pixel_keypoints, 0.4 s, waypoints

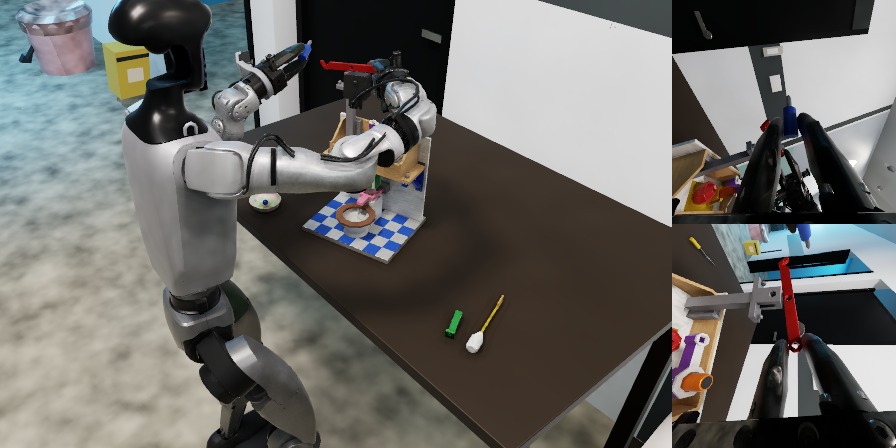R 83 -286 1114, -20 -50 84, -11 -84 -53, 14. L -69 -327 1157, 72 -63 31, -19 -60 -78, 14. Camera 783, 0 -80 -60

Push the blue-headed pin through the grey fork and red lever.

R562302500545279497543264503 L421301482470247487473260476
